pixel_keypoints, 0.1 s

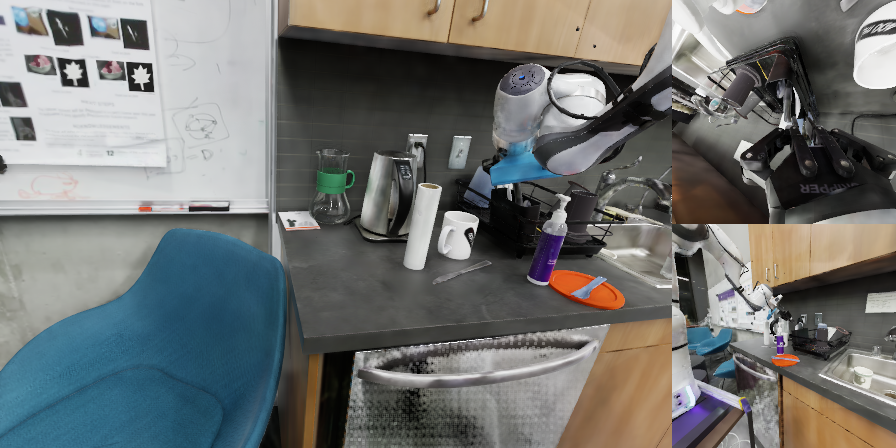R 448 -117 903, 36 41 84, -93 11 35, 21. Camera 410, 8 -92 -38

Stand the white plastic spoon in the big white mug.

R675399500683436497662441500
